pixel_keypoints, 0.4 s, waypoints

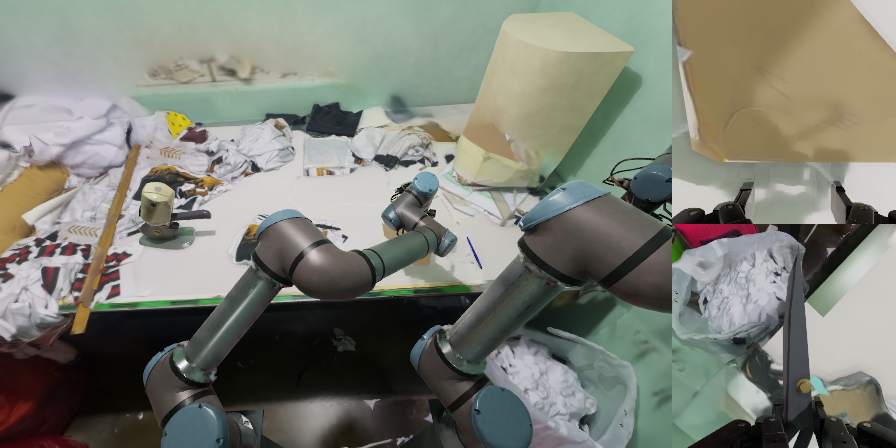R 798 30 911, 1 65 76, -71 -53 46, 26. L 295 -18 1194, 10 32 94, -98 -15 16, 63. Camera 930, -2 -65 -76

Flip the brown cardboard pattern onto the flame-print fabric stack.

R801473496775518503767513490 L580478503564492503588497502
